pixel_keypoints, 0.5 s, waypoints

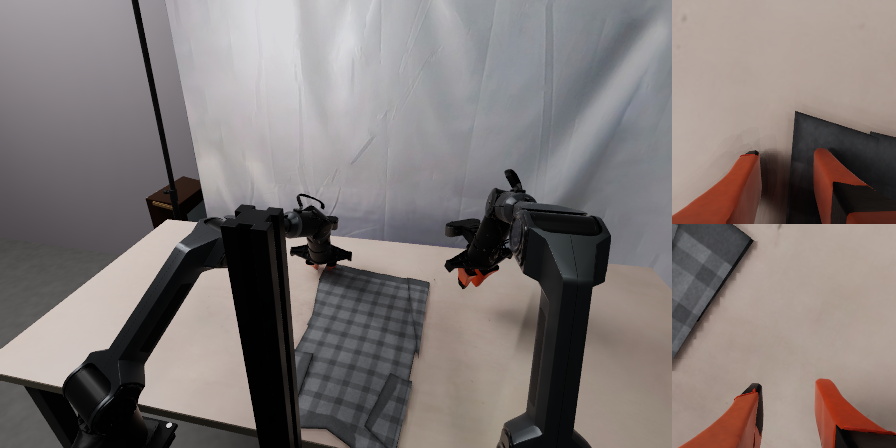R 312 131 852, -7 76 64, 95 -15 28, 31. L -35 115 1029, 7 52 85, 99 8 -12, 31. Camera 620, 0 -87 -49

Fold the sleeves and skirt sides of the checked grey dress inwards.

R650527500623587500642580500 L483540506492570506485569503
